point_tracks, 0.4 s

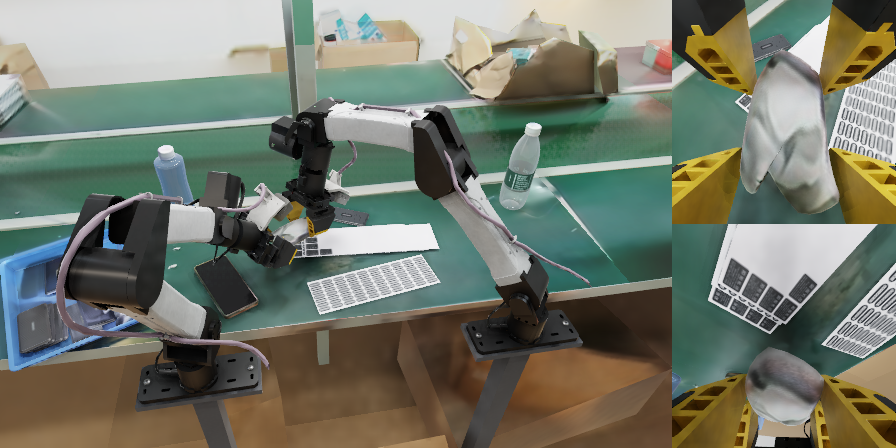R -68 2 1017, -18 86 49, 68 47 -57, 57. L -119 39 988, 56 17 81, 69 45 -57, 68. Camera 754, 0 -77 -64
0: (313.0, 174.2, 0.958)
1: (292.9, 216.8, 1.039)
2: (315.8, 233.6, 0.995)
10: (236.9, 233.9, 0.891)
11: (292.3, 253.3, 0.963)
12: (265.9, 233.0, 1.013)

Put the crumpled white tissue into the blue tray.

0: (313.0, 173.6, 0.958)
1: (294.5, 217.4, 1.035)
2: (314.3, 231.9, 0.997)
10: (237.2, 232.2, 0.892)
11: (288.6, 248.5, 0.972)
12: (269.3, 233.9, 1.008)
